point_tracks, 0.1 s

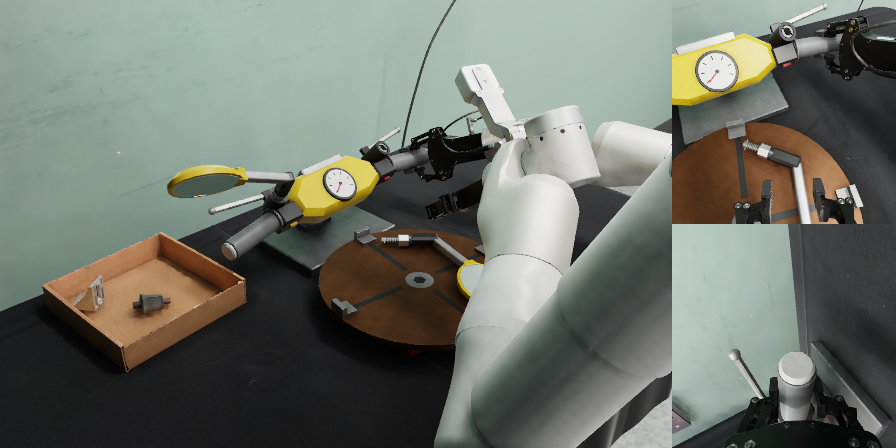R 129 -110 1231, -86 14 49, 22 97 12, 29. L 161 -22 996, -30 20 93, 92 -21 34, 37. Camera 613, 0 -87 -50
0: (478.7, 146.3, 1.173)
1: (408.4, 145.6, 1.229)
2: (414.4, 173.6, 1.234)
10: (496.8, 186.1, 0.885)
11: (470.1, 203.7, 1.006)
12: (434.6, 212.0, 0.987)

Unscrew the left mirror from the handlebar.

0: (478.7, 146.2, 1.173)
1: (410.2, 153.9, 1.230)
2: (412.7, 165.3, 1.233)
10: (457.1, 174.2, 0.866)
11: (440.1, 191.8, 0.988)
12: (401.1, 198.6, 0.972)
